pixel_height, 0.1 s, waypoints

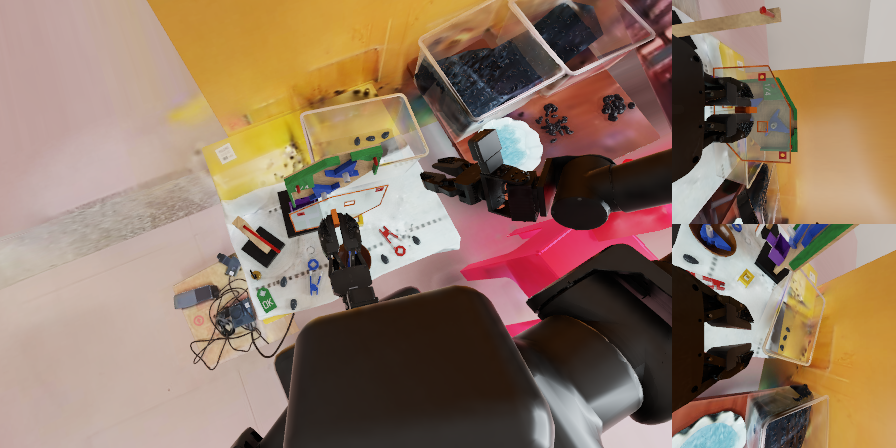R 244 738 346, -44 70 55, 79 1 62, 27. L 3 673 197, -23 3 97, 97 2 23, 12. Camera 900, 1 96 27, 100 -1 0

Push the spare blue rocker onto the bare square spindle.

R437168161497497496502 L338214235503497499488
